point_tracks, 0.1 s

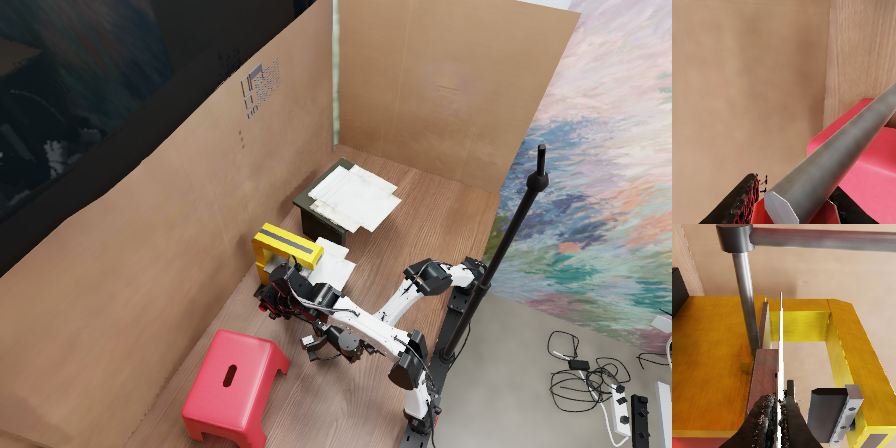R -79 272 1287, -72 -55 42, 1 -61 -79, 2. L -200 206 1146, -69 12 72, 57 70 43, 29. Camera 1367, 0 -61 -79
0: (338.3, 337.6, 1.237)
1: (310.6, 313.2, 1.296)
2: (310.3, 310.1, 1.279)
10: (290.0, 299.1, 1.060)
11: (269.2, 304.1, 1.156)
12: (257.7, 293.1, 1.135)

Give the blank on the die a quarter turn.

0: (345.7, 334.4, 1.245)
1: (313.9, 314.3, 1.295)
2: (313.6, 311.5, 1.279)
10: (289.0, 301.0, 1.056)
11: (268.5, 305.7, 1.153)
12: (257.0, 294.9, 1.132)
